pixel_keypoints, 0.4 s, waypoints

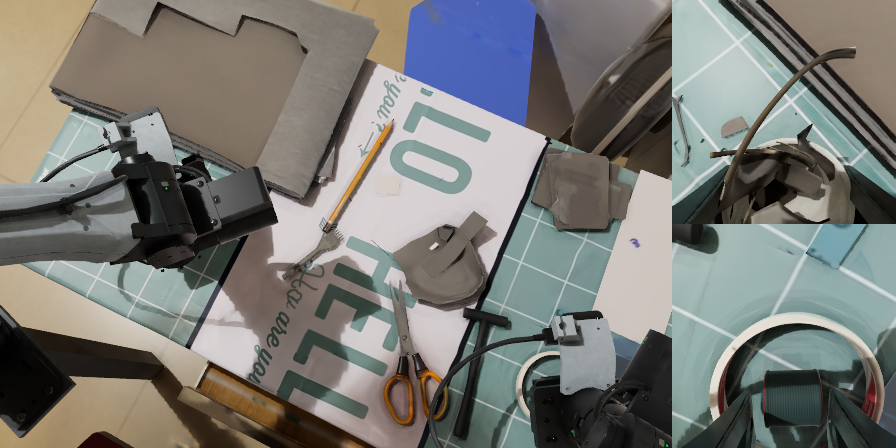R 244 186 778, -3 -3 100, 99 -10 3, 39. L -195 -47 817, -23 -32 92, 92 -39 9, 53. Camera 826, 0 -23 -97

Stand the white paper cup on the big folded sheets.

R794809388715755406768746406 L335488500360423500306457500
